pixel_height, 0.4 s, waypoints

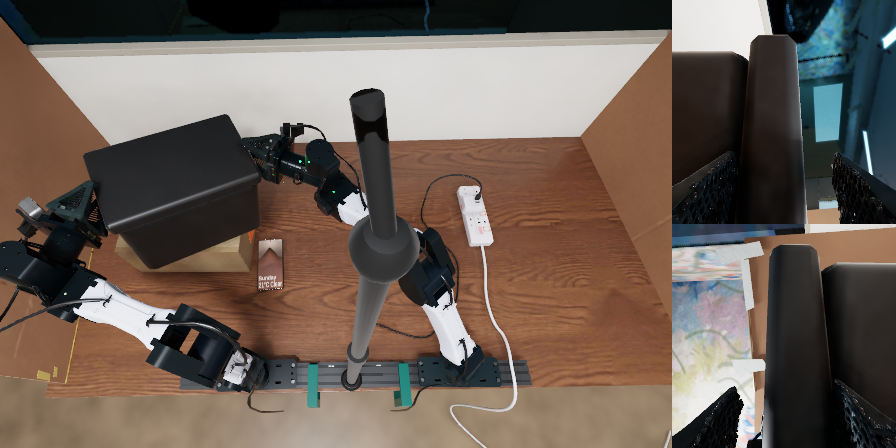R -207 627 526, -94 -14 31, -14 99 3, 52. L -479 583 375, 21 -2 98, 14 -99 -5, 56. Camera 1019, -1 88 47, 100 1 0

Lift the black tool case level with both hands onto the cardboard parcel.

R238158388500492499501 L105201412494508486498
